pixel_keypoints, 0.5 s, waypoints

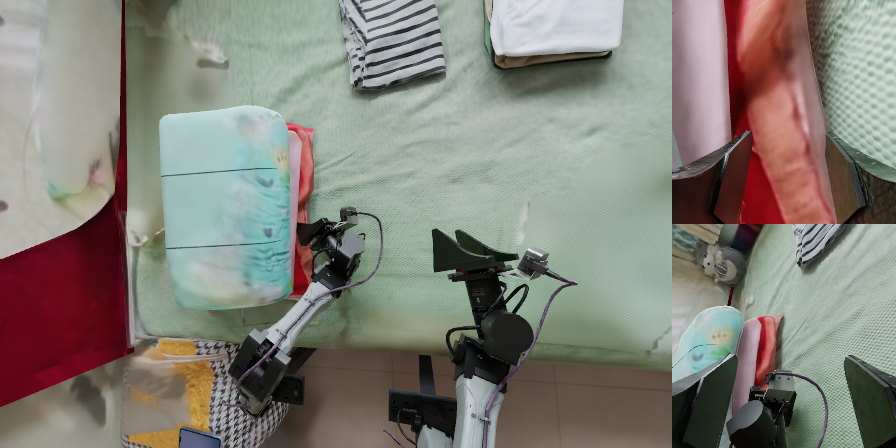R 229 22 588, -16 -97 20, 75 2 66, 86. L -87 5 863, -53 -72 44, 58 7 81, 59. Camera 855, -26 -4 -97

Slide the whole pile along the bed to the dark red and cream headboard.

R629608500600516496628516503 L480549455465502451447502456
